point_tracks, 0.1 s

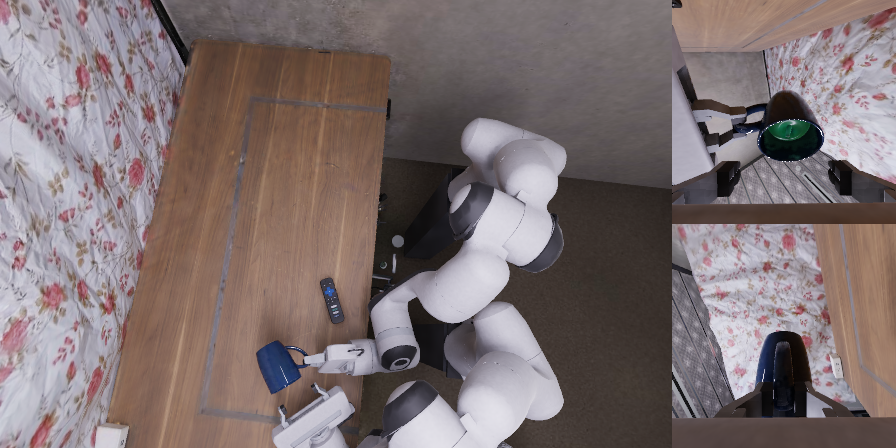R -71 345 989, -98 1 -21, -18 47 86, 16. L -89 427 957, -45 -86 -23, -84 49 -21, 78. Camera 1252, 0 -25 -97
0: (354.1, 357.4, 1.014)
1: (308.7, 360.1, 0.973)
2: (307.0, 362.5, 1.004)
10: (321.9, 435.6, 0.985)
11: (281.9, 411.2, 0.947)
12: (316.6, 387.6, 0.967)

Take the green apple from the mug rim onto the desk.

0: (354.6, 355.2, 1.011)
1: (309.7, 362.1, 0.968)
2: (308.2, 362.6, 0.986)
10: (323.1, 430.8, 0.999)
11: (281.7, 412.0, 0.954)
12: (315.0, 387.2, 0.968)
